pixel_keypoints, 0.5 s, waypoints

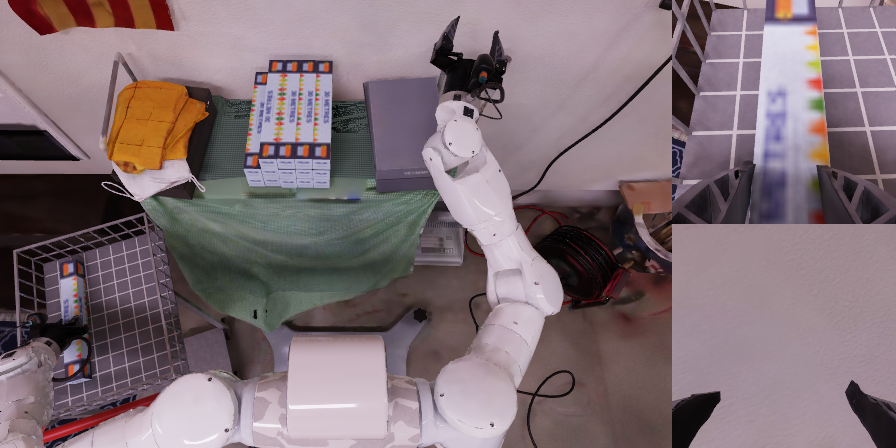R 273 -379 850, 25 -94 21, 94 29 20, 88. L -689 252 1112, -17 -25 95, 96 -26 10, 37. Camera 1024, 0 -38 -93

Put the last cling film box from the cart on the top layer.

L177665353212623368203626371
